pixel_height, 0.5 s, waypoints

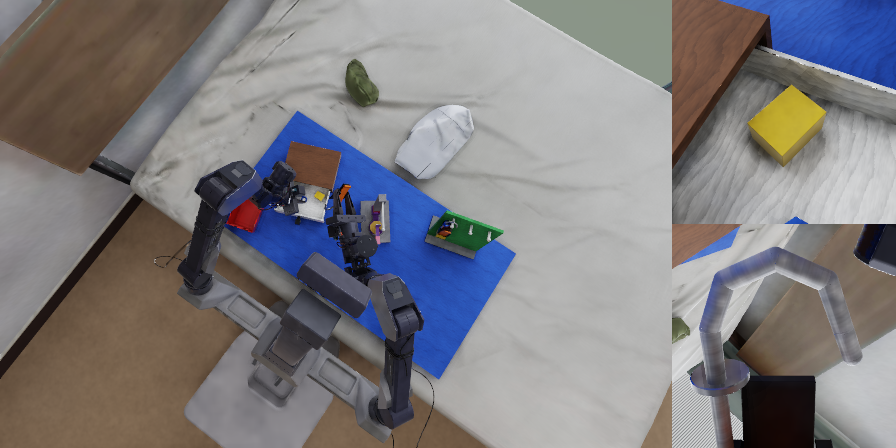R 8 937 234, -17 0 98, -70 -71 -12, 37. L -127 1142 268, 49 87 9, 20 -1 -98, 19. Camera 1204, -1 99 16, 100 1 0

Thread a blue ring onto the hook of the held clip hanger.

R342194266500500500463 L301196104502500499481
